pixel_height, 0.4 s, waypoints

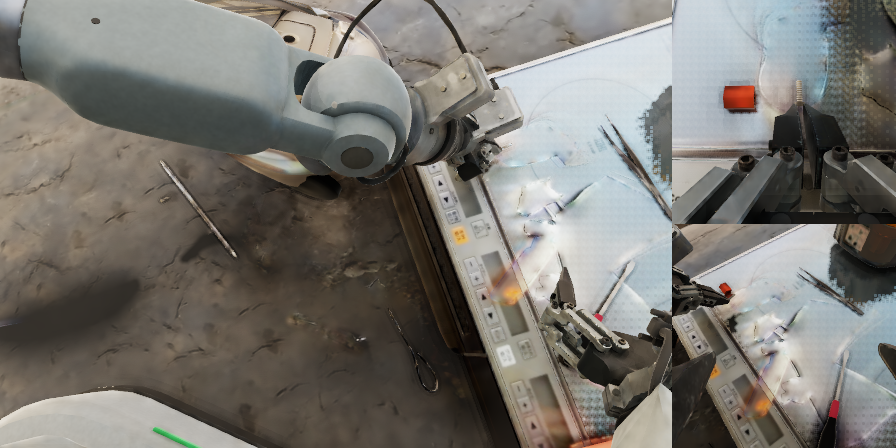R 222 481 58, 21 66 72, 96 0 -28, 101. L 162 641 252, 59 79 19, 32 -1 -95, 5. Camera 864, -7 97 24, 100 7 0

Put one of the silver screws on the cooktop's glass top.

R621284382500500500501 L497151205500500500513
